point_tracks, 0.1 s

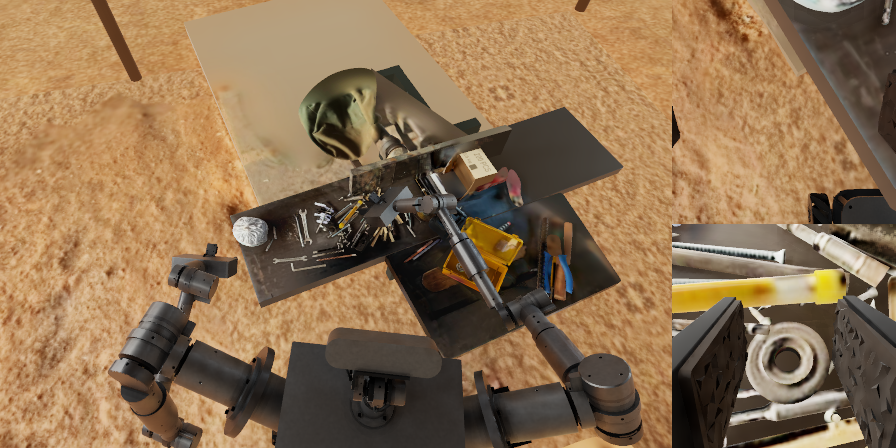R 99 -55 1461, -55 0 83, 62 -66 42, 31. L -339 106 1257, 6 -4 100, 100 8 -6, 78. Camera 1240, 0 -53 -85
0: (388.3, 206.6, 1.361)
1: (360.7, 212.8, 1.451)
2: (369.6, 203.1, 1.472)
10: (205.5, 265.6, 1.138)
11: (236.8, 261.6, 1.255)
12: (204.1, 258.7, 1.260)

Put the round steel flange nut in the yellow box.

0: (388.6, 205.0, 1.351)
1: (361.1, 210.2, 1.441)
2: (369.2, 201.5, 1.460)
10: (205.4, 265.6, 1.138)
11: (236.7, 261.6, 1.255)
12: (203.9, 258.7, 1.260)
